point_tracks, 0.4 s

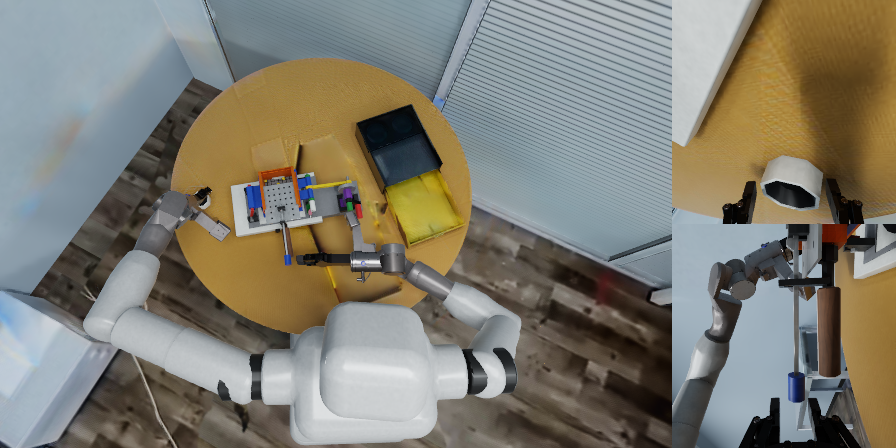R -97 101 1107, -100 0 0, 0 32 95, 26. L -441 -77 1289, -8 -13 99, -66 75 4, 65. Camera 1227, 0 -31 -95
0: (344.2, 260.0, 1.107)
1: (300.7, 258.2, 1.085)
2: (302.0, 262.1, 1.129)
10: (190.1, 203.3, 1.171)
11: (192.2, 210.3, 1.291)
12: (209.0, 190.7, 1.287)

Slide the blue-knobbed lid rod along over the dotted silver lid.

0: (344.3, 260.0, 1.107)
1: (300.7, 258.2, 1.085)
2: (302.0, 262.0, 1.128)
10: (187.1, 203.4, 1.142)
11: (189.8, 210.5, 1.263)
12: (207.1, 190.6, 1.259)
